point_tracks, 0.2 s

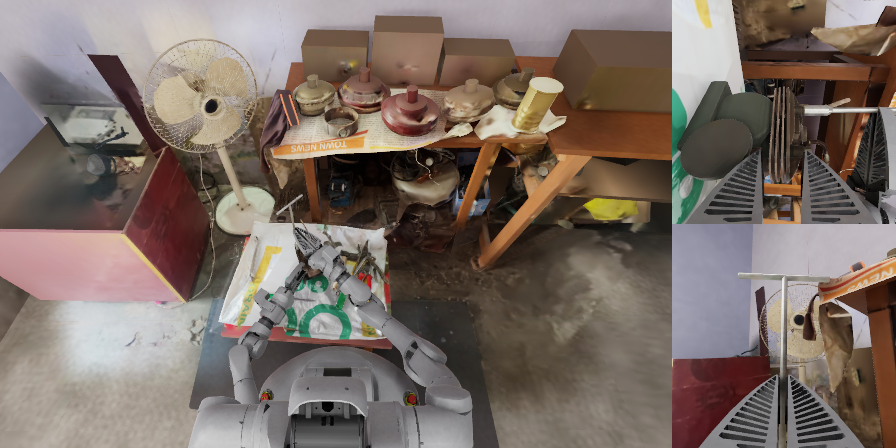R -149 28 1277, -70 -66 27, 70 -56 44, 7. L -136 181 1347, 47 -70 54, -3 -62 -78, 46. Camera 1290, -3 -63 -78
0: (318.4, 253.2, 1.246)
1: (294.0, 233.5, 1.271)
2: (299.4, 229.4, 1.283)
10: (285.6, 293.7, 1.282)
11: (301.1, 264.9, 1.321)
12: (302.9, 273.5, 1.372)

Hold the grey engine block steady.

0: (318.4, 253.2, 1.246)
1: (294.7, 233.0, 1.273)
2: (298.7, 229.9, 1.282)
10: (285.3, 293.7, 1.284)
11: (301.5, 268.0, 1.341)
12: (302.1, 270.8, 1.357)
